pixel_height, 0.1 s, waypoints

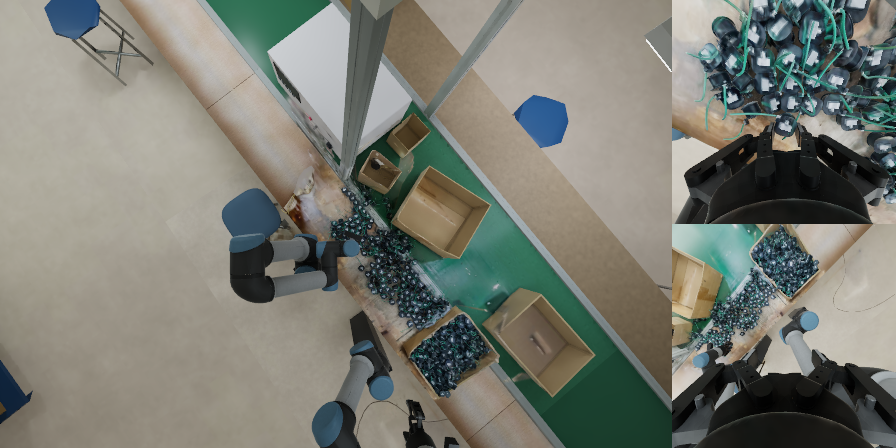R 218 830 -537, 0 100 0, -11 0 -99, 85. L 55 1466 -52, -5 100 -3, 93 4 -36, 32. Camera 1510, 0 100 5, 100 0 0

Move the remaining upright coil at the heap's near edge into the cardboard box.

R408418680 L350253115500512500468
